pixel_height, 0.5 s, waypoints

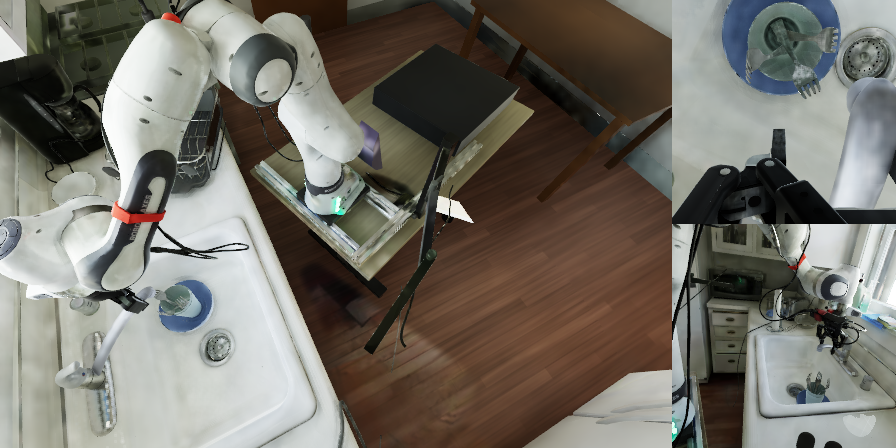R -487 758 214, 2 100 3, 83 0 -55, 61. Camera 904, 0 87 48, 100 0 0

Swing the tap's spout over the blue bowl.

R128294146497485501500
